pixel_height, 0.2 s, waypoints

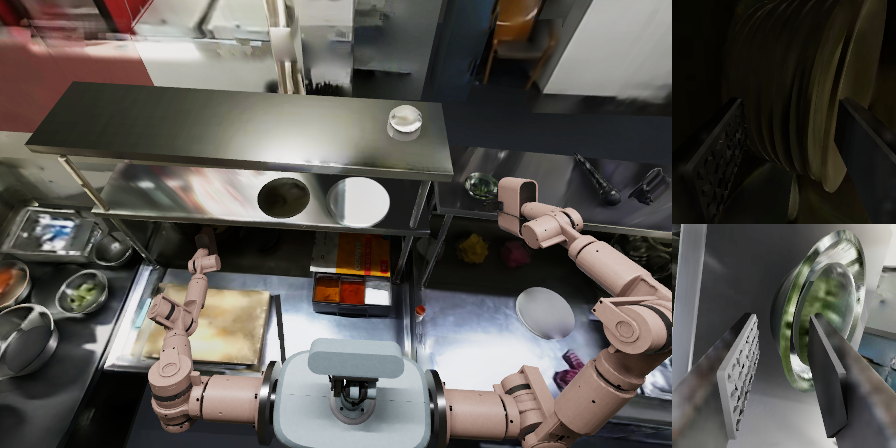R 461 852 679, -12 67 73, -11 -74 66, 26. L -566 1376 893, -7 57 82, -5 -82 57, 46. Camera 1449, -1 82 57, 100 1 0

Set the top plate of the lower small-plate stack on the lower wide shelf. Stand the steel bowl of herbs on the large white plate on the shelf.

R489199596500500500474 L215237067498500500499
